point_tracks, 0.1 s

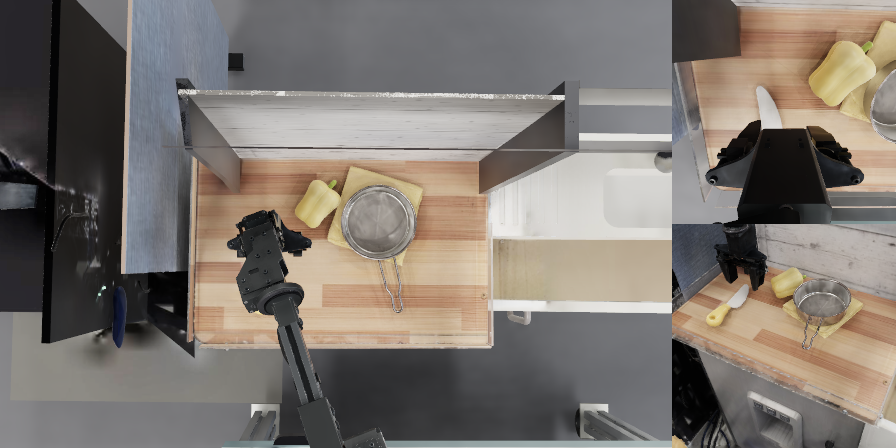R -81 28 998, 0 5 100, 100 -1 0, 44. Camera 1051, 0 -5 -100
0: (263.9, 243.3, 0.879)
1: (247.5, 246.1, 0.998)
2: (297.8, 245.4, 0.998)

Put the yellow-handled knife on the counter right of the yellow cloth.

0: (260.8, 246.2, 0.880)
1: (245.2, 248.8, 0.999)
2: (294.4, 248.0, 0.999)
